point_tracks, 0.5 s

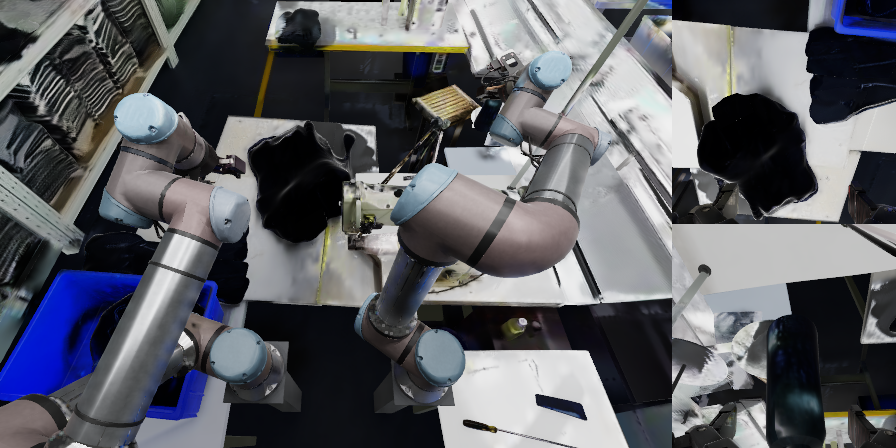R 485 -374 968, 13 -19 97, -98 -15 10, 88. L -279 -119 777, 1 11 99, -100 1 1, 87. Camera 1097, 0 -55 -83
0: (514.2, 90.4, 0.852)
1: (516.6, 101.0, 0.963)
2: (479.5, 96.9, 0.974)
10: (198.1, 158.9, 0.658)
11: (197.4, 174.6, 0.777)
12: (242.0, 174.1, 0.777)

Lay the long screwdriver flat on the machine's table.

0: (561.7, 114.6, 0.751)
1: (552.6, 131.7, 0.865)
2: (522.9, 121.6, 0.874)
